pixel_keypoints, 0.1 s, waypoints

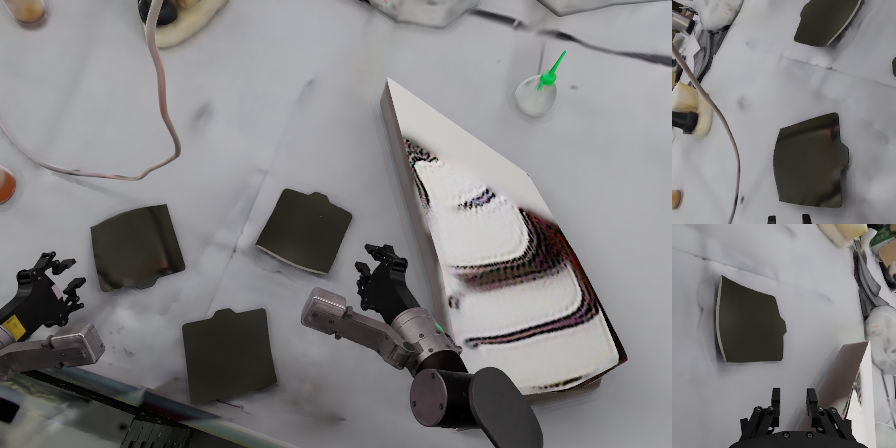R 47 53 791, -32 -53 78, 42 -82 -38, 25. L -377 73 782, 23 -48 85, 25 87 42, 25. Camera 875, 7 -38 -92

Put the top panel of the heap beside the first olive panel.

R527667539502609545504572541 L184686521247627521244592521
